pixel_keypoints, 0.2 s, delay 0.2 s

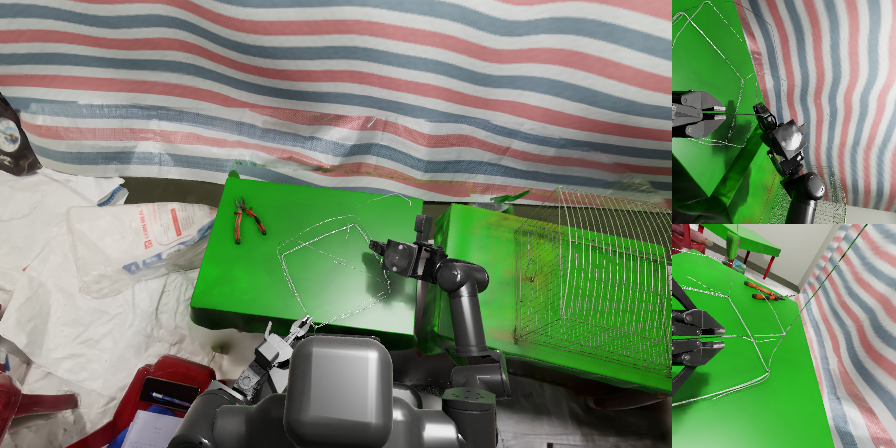R 118 65 1338, -73 -23 64, 65 6 76, 6. L -75 253 1130, 62 -60 51, 77 60 -23, 2. Camera 1340, 1 -43 -90

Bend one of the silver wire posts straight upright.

R571548500537532503539532497 L447686490480639501476634499
